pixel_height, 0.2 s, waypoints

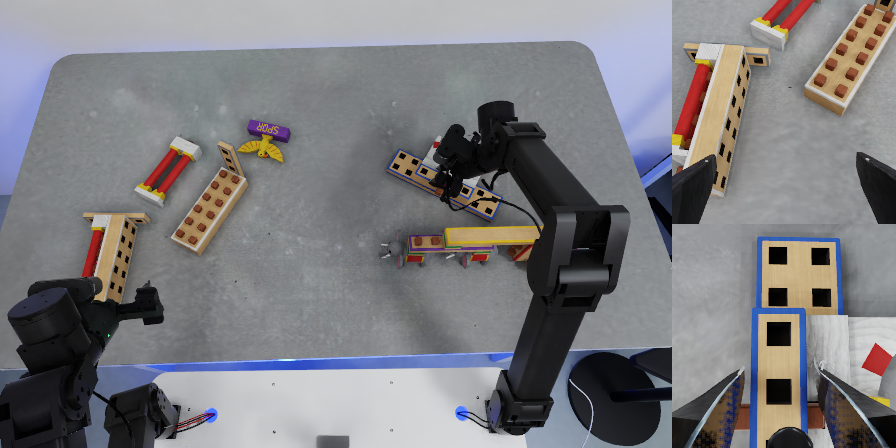R 215 794 468, -44 87 25, 50 1 87, 41. L -349 670 182, -11 69 71, 99 3 12, 84. Camera 847, 0 91 41, 100 0 0

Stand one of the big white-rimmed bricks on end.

R445172076500500499499 L137291155508515504501
